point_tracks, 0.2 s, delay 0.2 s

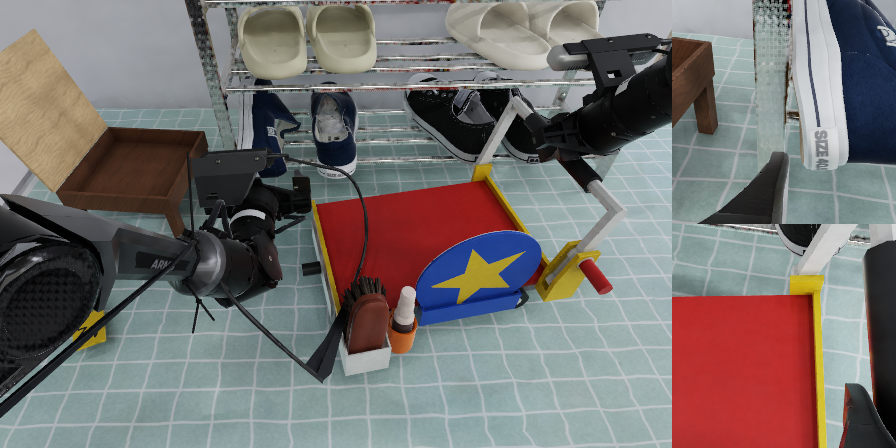R 284 -96 548, -10 16 98, 98 -15 13, 26. L -109 -66 643, -5 -51 86, 100 -6 2, 91. Camera 538, -1 -69 -72
0: (630.5, 109.6, 0.431)
1: (541.3, 151.8, 0.545)
2: (574.0, 147.0, 0.551)
10: (254.8, 220.5, 0.540)
11: (300.7, 178.1, 0.644)
12: (226.4, 182.6, 0.641)

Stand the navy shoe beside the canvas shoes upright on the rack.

0: (631.2, 110.2, 0.432)
1: (542.4, 152.4, 0.547)
2: (575.0, 147.7, 0.552)
10: (256.9, 200.0, 0.583)
11: (300.4, 163.0, 0.686)
12: (230.9, 167.8, 0.685)
